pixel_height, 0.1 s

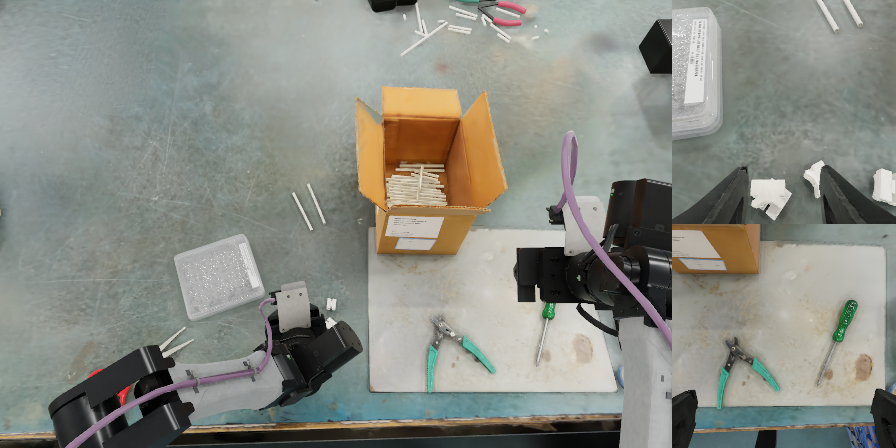R 300 608 264, 1 90 44, 100 -1 0, 90. L -75 856 299, -15 56 81, 98 -2 19, 36. Camera 907, 0 87 49, 100 0 0

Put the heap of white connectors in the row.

L291313032497500502499
